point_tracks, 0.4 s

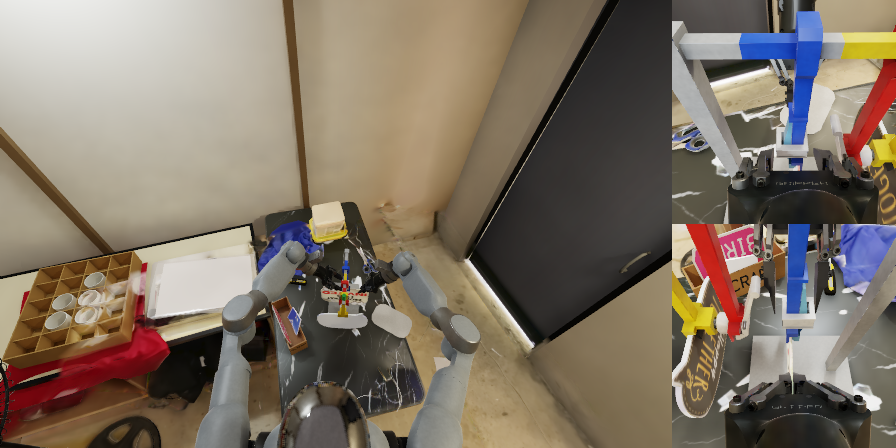R 105 309 1371, -58 51 64, 7 -75 66, 3. L 29 274 1349, 69 51 51, -7 75 -66, 48. Camera 1398, 1 -66 -75
0: (376.4, 281.5, 1.295)
1: (358.9, 293.9, 1.364)
2: (359.0, 289.4, 1.379)
10: (323.5, 273.6, 1.288)
11: (342.1, 291.8, 1.326)
12: (343.0, 278.4, 1.371)

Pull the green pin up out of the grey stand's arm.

0: (376.3, 281.5, 1.295)
1: (358.9, 293.6, 1.365)
2: (359.0, 289.7, 1.378)
10: (323.1, 272.8, 1.286)
11: (342.0, 291.2, 1.324)
12: (342.8, 277.5, 1.370)
